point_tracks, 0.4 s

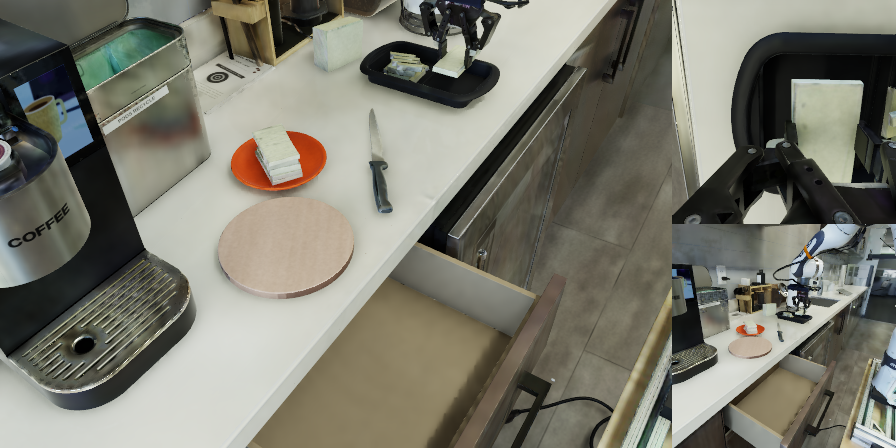R 212 -294 1069, 5 72 69, -82 -36 44, 46. Camera 790, -5 -73 -68
0: (461.4, -8.8, 0.987)
1: (472.4, 62.6, 1.055)
2: (438.4, 53.7, 1.084)

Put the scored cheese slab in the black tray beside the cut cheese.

0: (459.5, -3.2, 0.995)
1: (460.3, 64.7, 1.071)
2: (446.7, 61.2, 1.083)
